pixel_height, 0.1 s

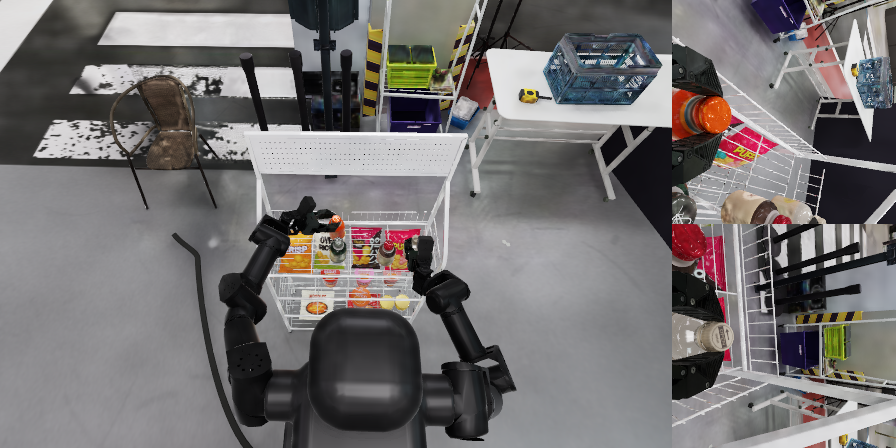R 292 1220 653, 10 50 86, 99 -1 -11, 29. L -5 1235 753, 78 50 38, 44 0 -90, 34. Camera 1362, -1 86 51, 100 1 0

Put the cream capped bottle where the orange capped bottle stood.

R416240142500500500486 L338221119499501500480
